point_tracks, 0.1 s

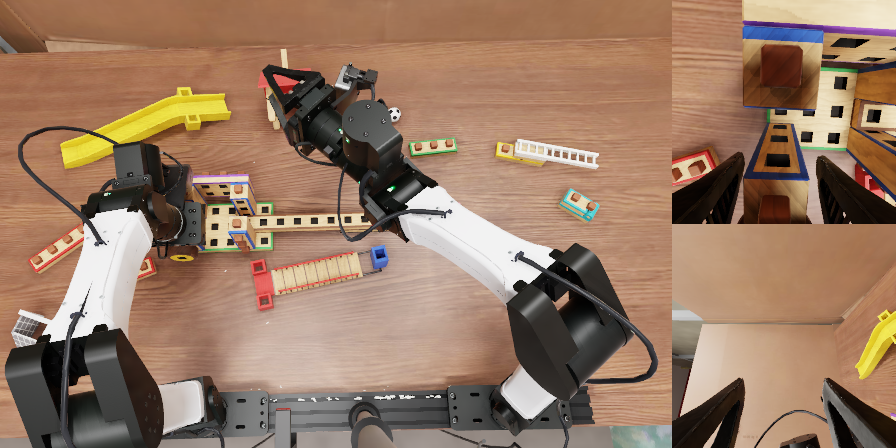R -87 -194 667, -73 -64 23, 1 33 94, 53. L -263 8 827, 0 10 99, 100 -4 0, 53. Camera 872, -1 -34 -94
0: (336.7, 137.5, 0.639)
1: (271.0, 70.1, 0.632)
2: (277.7, 101.5, 0.701)
10: (160.6, 221.0, 0.708)
11: (206.8, 227.5, 0.828)
12: (165.3, 229.2, 0.827)

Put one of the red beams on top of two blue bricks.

0: (336.6, 137.5, 0.639)
1: (270.8, 69.9, 0.632)
2: (277.6, 101.7, 0.701)
10: (141.4, 210.5, 0.661)
11: (192.5, 217.1, 0.781)
12: (148.5, 224.4, 0.779)
